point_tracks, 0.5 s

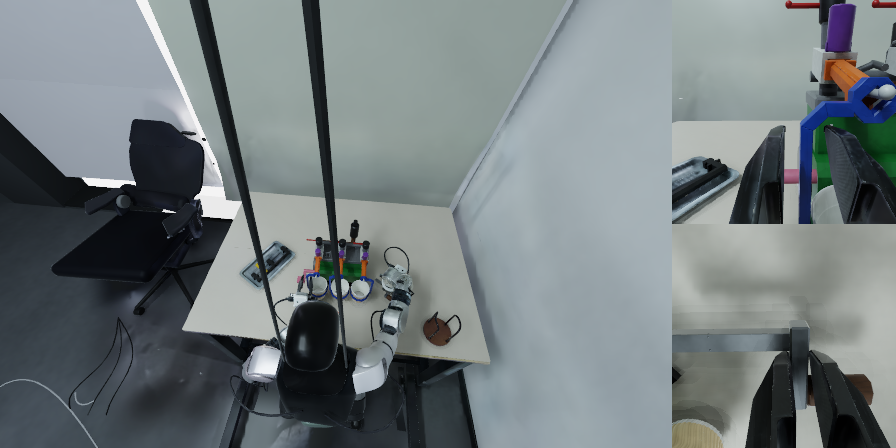R 217 280 1046, 12 55 83, 77 47 -43, 10. L -109 204 962, 10 -91 39, 99 10 -4, 23. Camera 1026, 2 -63 -77
0: (390.2, 281.4, 0.946)
1: (385.6, 289.7, 1.052)
2: (391.7, 294.0, 1.039)
10: (302.5, 310.8, 0.915)
11: (313.0, 278.2, 0.961)
12: (301.8, 277.0, 0.963)

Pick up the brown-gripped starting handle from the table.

0: (397.9, 289.0, 0.933)
1: (393.6, 294.4, 1.042)
2: (398.3, 296.4, 1.036)
10: (302.5, 310.8, 0.914)
11: (313.2, 278.3, 0.961)
12: (301.6, 277.1, 0.963)
